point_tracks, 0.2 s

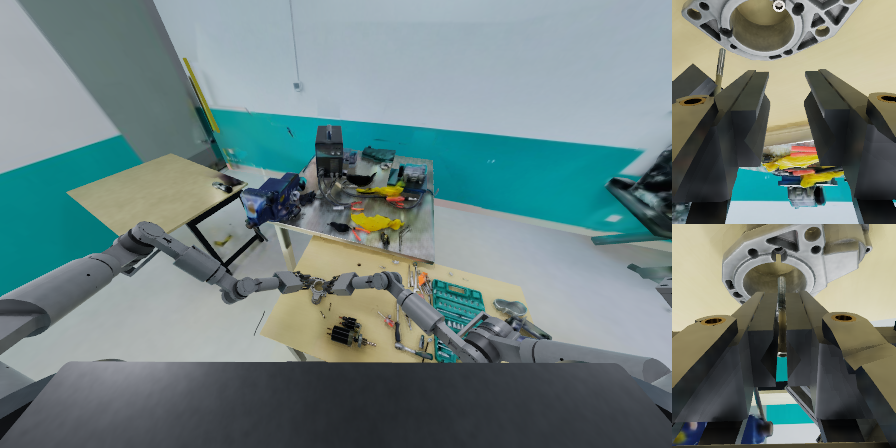R -49 302 920, -59 29 76, -51 60 -62, 4. L -127 270 916, 49 19 85, -70 -50 51, 20. Base. Camera 959, -1 -71 -71
0: (340.7, 284.4, 0.829)
1: (327.2, 283.7, 0.927)
2: (324.6, 287.6, 0.912)
10: (293.1, 281.2, 0.813)
11: (307.3, 276.7, 0.926)
12: (312.5, 282.1, 0.905)
base: (0.000, 0.000, 0.000)

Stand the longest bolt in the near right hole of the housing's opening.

0: (340.9, 285.5, 0.834)
1: (327.3, 285.1, 0.931)
2: (325.1, 288.4, 0.919)
10: (293.1, 281.2, 0.813)
11: (307.2, 276.6, 0.926)
12: (312.6, 282.2, 0.905)
